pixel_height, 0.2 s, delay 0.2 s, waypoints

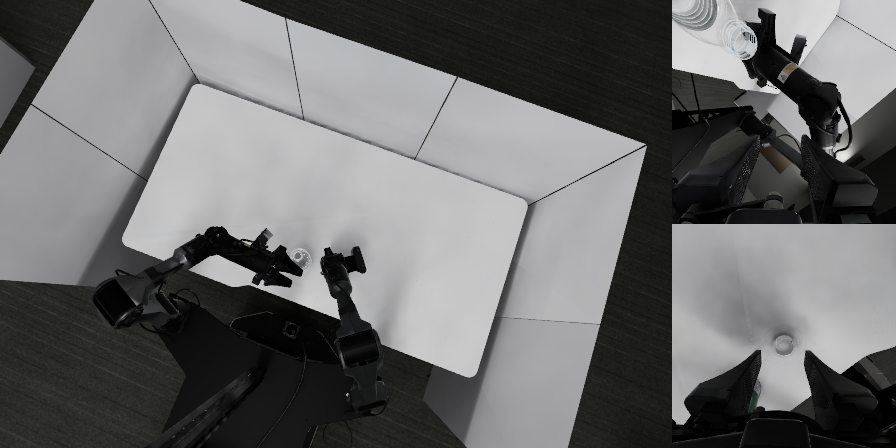R -2 1401 95, 1 100 -2, 30 -2 -95, 55. L -114 1184 71, 84 37 -38, 52 -72 45, 50. Camera 1446, 0 98 18, 100 0 0

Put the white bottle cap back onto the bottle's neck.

R335275015500499500494 L292277264499500500501
